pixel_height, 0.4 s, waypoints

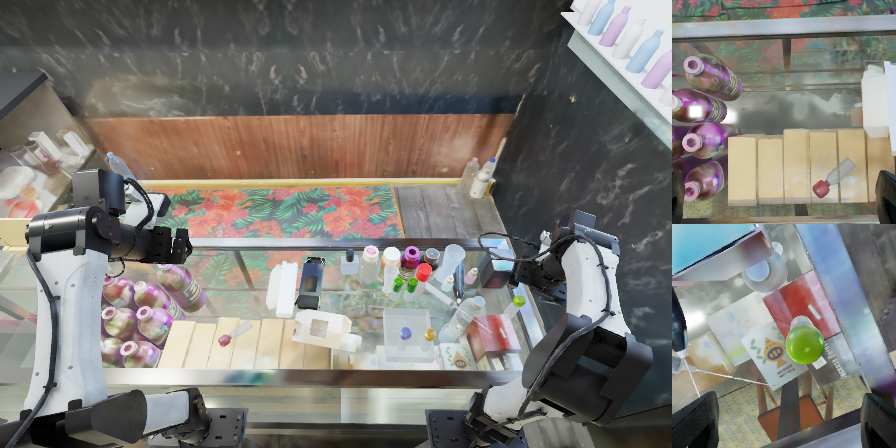R 444 710 370, 6 98 17, 88 3 -47, 67. L -359 550 385, 0 87 49, 100 2 -3, 98. Camera 859, -1 78 63, 100 1 0

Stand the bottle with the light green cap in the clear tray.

R530291147499505497499
